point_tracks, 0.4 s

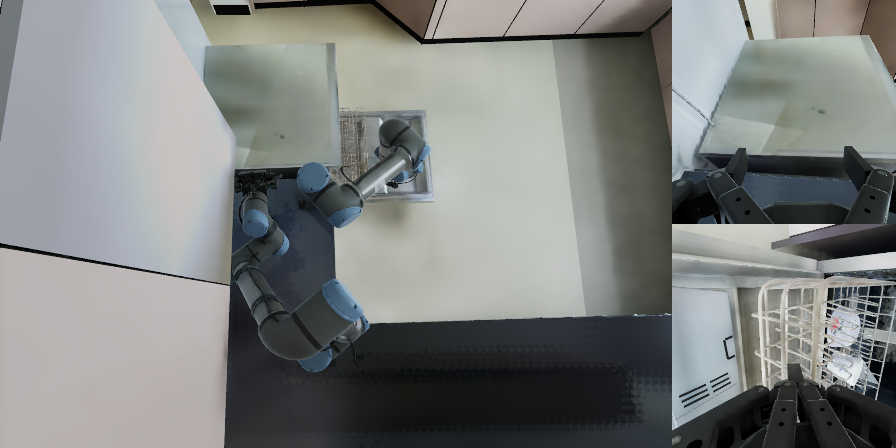R 194 -277 2244, -76 8 64, -65 -12 -75, 0. L -285 -187 1406, -15 -63 76, 99 -10 11, 87. Camera 2418, 0 -20 -98
0: (387.9, 171.9, 2.167)
1: (371.0, 175.6, 2.252)
2: (369.0, 174.9, 2.236)
10: (255.9, 190.7, 1.315)
11: (271.3, 170.4, 1.412)
12: (241.0, 172.9, 1.400)

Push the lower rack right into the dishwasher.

0: (383.4, 172.7, 2.170)
1: (366.2, 176.1, 2.251)
2: (364.2, 175.3, 2.236)
10: (255.9, 190.8, 1.315)
11: (271.3, 170.4, 1.412)
12: (240.9, 172.9, 1.400)
